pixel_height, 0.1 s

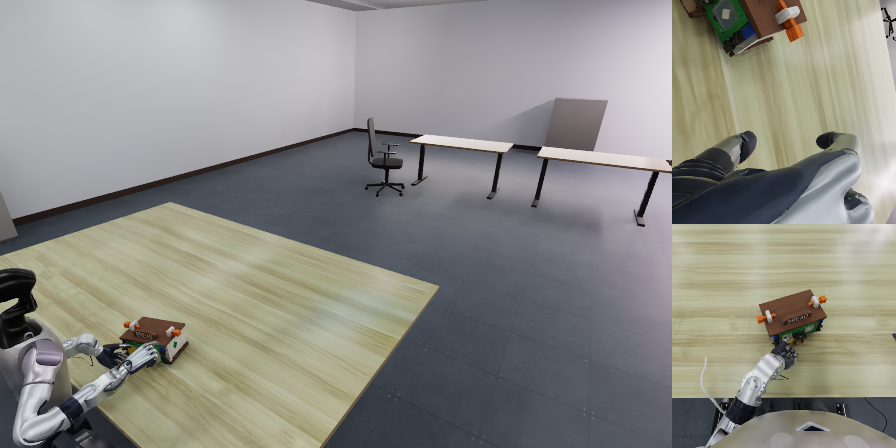R -605 894 935, 16 63 76, 54 -70 46, 43, tips -2 68 136, 0 125 134, -12 81 87, -26 81 86, -39 85 77. L -805 1035 1103, 85 1 52, -1 100 0, 36, tips 1 73 135, 0 124 135, 12 82 88, 27 82 88, 40 85 79. Camera 1109, 0 41 91, 100 0 0

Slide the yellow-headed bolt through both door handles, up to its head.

R156355215500500500502t500500500i500499500m500500500r500500500 L132351074500501500513t500499500i500501500m500500500r500500500l500500500
